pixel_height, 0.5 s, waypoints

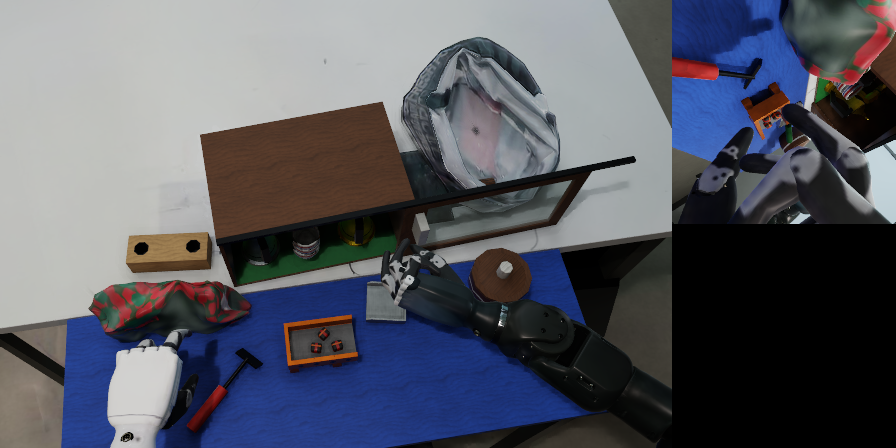R 91 801 377, -31 59 75, -94 -4 -35, 30, tips -75 86 152, -81 137 161, -83 101 130, -110 121 131, -97 103 84. L -199 836 233, 62 62 48, -10 -54 83, 53, tips 66 88 156, 70 158 161, 74 111 130, 101 133 132, 88 112 84. Camera 957, 0 89 46, 100 0 0

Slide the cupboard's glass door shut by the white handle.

R427228156494506496498 L181352119492499526505t500500500i500500500m500500500
